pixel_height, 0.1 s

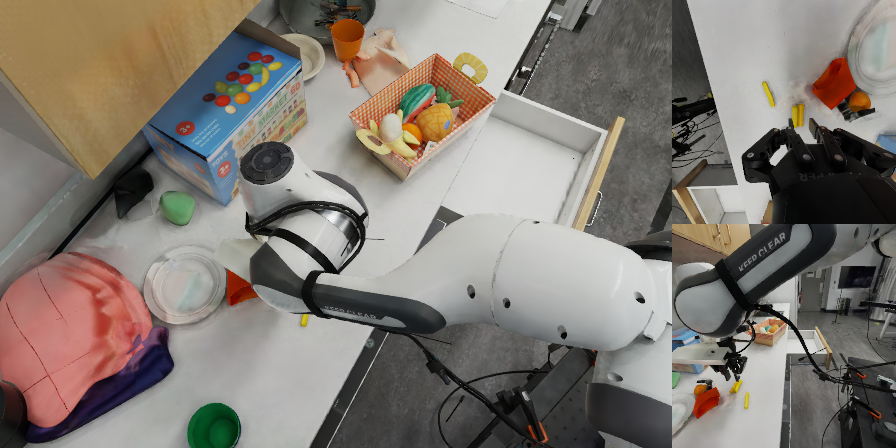R -83 847 337, 1 100 0, -85 1 53, 34. Camera 906, 0 89 45, 100 0 0

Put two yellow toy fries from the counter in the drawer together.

R291265058500500500501
